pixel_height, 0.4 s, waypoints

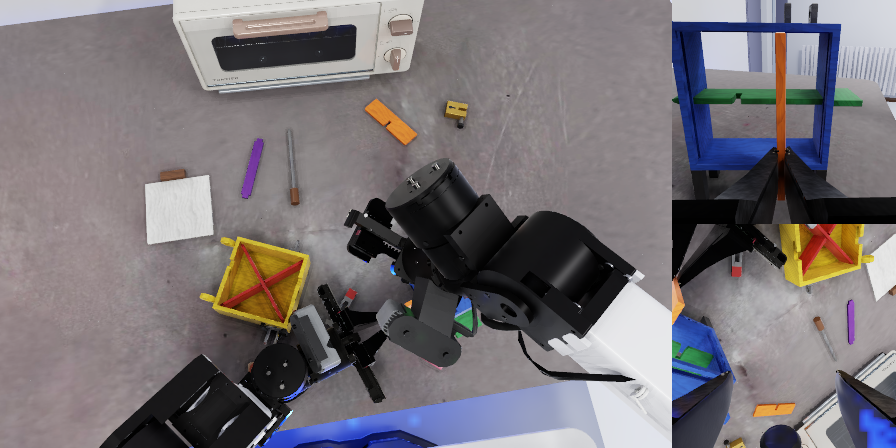R 59 546 169, -34 88 33, -83 -45 34, 64. L 84 695 120, 89 -1 45, 45 -1 -89, 5. Camera 764, 0 94 34, 100 0 0

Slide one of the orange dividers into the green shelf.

R404245214477557513500 L402316067500500500495
